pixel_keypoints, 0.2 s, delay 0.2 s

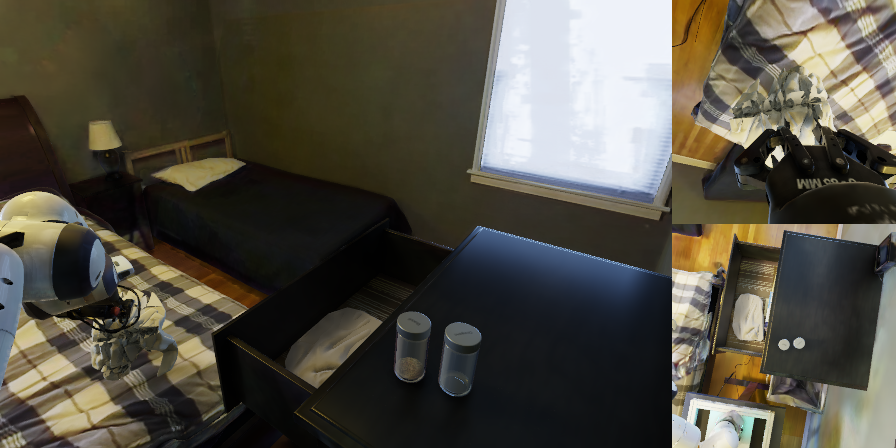R -630 279 1130, -9 75 66, -100 -5 -8, 42. Camera 438, -1 -90 -44

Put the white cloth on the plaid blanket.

R278646563293675564286675567
